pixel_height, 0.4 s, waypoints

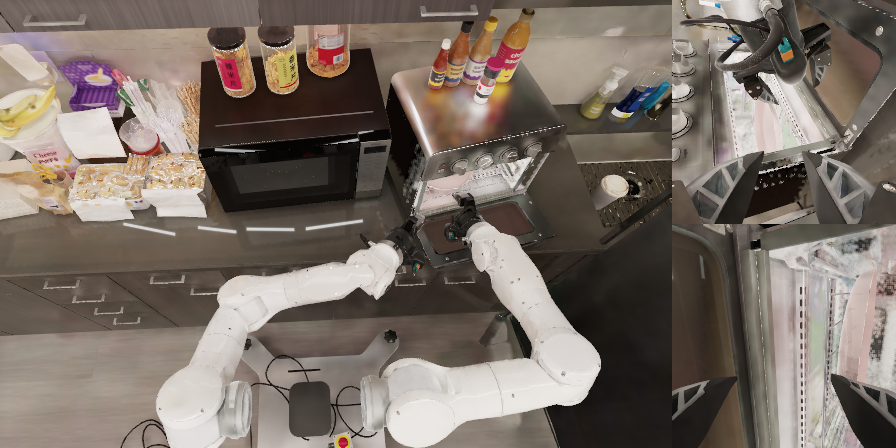R 366 1052 610, -15 54 83, -10 -84 53, 75. L 234 958 504, 59 39 71, -25 92 -30, 32. Camera 1143, 1 89 46, 100 -1 0

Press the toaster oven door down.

R458214104499510522461 L420223185500500500501
